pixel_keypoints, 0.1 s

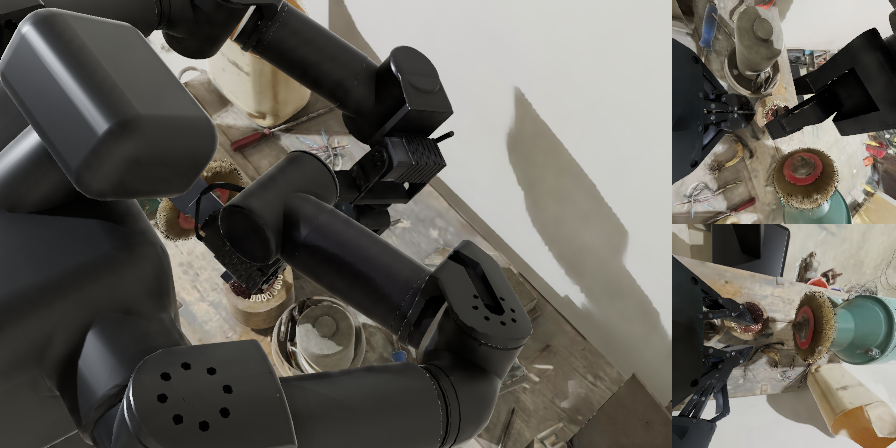R -105 40 1208, 3 5 100, 70 -71 2, 41. L -40 50 1230, -51 53 68, -34 -85 40, 0. Camera 1200, 0 -51 -86

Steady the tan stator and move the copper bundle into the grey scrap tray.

R418537501415563501440519501 L516495495471547498474566497
